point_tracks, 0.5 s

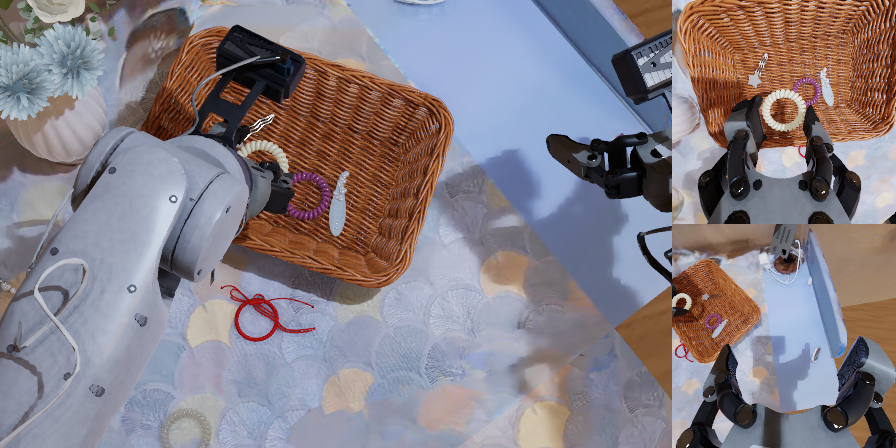R 229 -95 768, -37 -55 75, 90 -42 13, 121. L -72 -51 868, 18 -15 97, 89 44 -10, 46. Camera 916, 0 -29 -96
0: (711.9, 183.7, 0.678)
1: (539.8, 143.0, 0.759)
2: (686.6, 73.5, 0.777)
10: (218.7, 183.8, 0.752)
11: (289.7, 184.6, 0.865)
12: (226.6, 153.9, 0.872)

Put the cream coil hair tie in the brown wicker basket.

10: (273.1, 160.2, 0.796)
11: (321.4, 146.8, 0.911)
12: (268.4, 134.2, 0.914)
